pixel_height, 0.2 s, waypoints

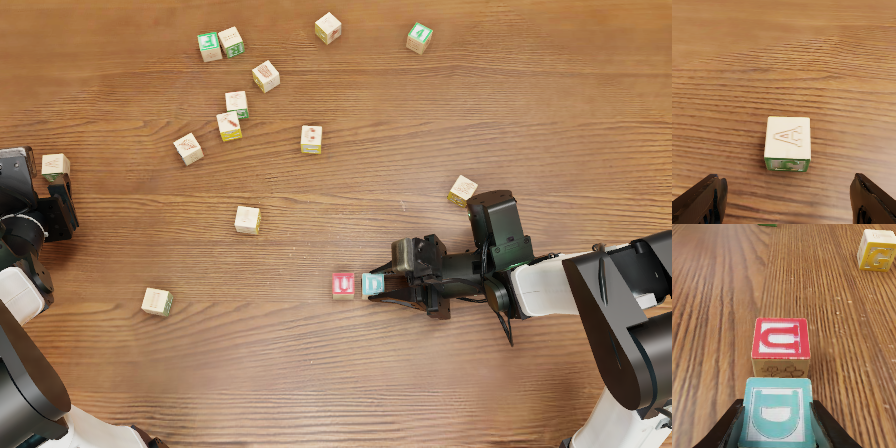R 64 868 220, -91 41 -1, -1 0 100, 29. L -395 830 351, -11 54 84, 99 0 12, 55. Camera 892, 1 94 33, 100 -1 0

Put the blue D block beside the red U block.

R378286024500500500531 L043184059500500500499
